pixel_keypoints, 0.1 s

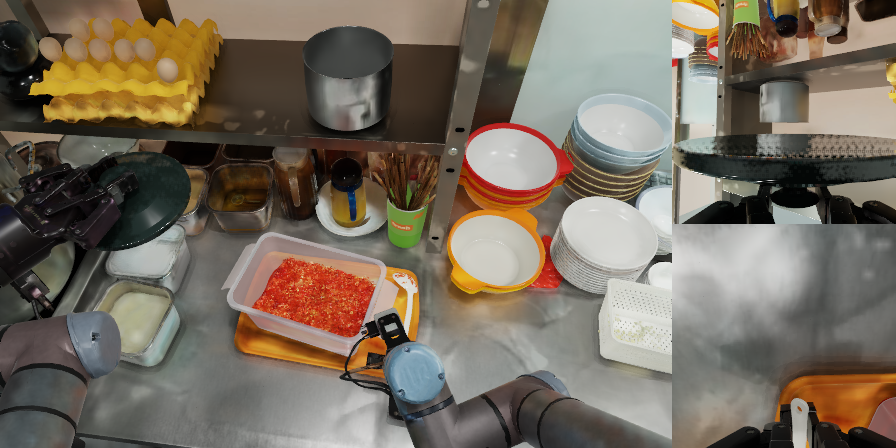R 125 271 922, 7 25 97, -98 -16 11, 14. L -271 -63 592, 64 -59 48, -76 -49 42, 38. Camera 957, -5 -60 -80

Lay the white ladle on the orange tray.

R566713508567712507556709506 L191511500279419487288431514
